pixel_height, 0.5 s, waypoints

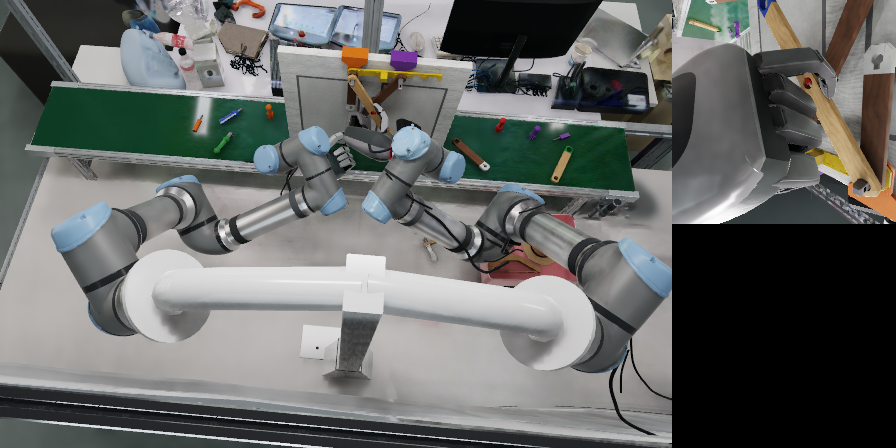R 104 1132 853, 23 27 93, -88 47 7, 24, tips -36 110 198, -34 150 201, -24 122 123, -46 121 109, -64 115 91. L 53 1266 852, 46 -11 88, 26 97 -2, 14, tips 40 114 192, 37 144 194, 26 121 119, 47 120 105, 66 113 87. Camera 1623, 0 92 40, 100 0 0

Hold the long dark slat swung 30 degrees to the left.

R370108489500501500476t500500500i500499500m500500500l500500500 L351135357500500500486t500500500i500500500
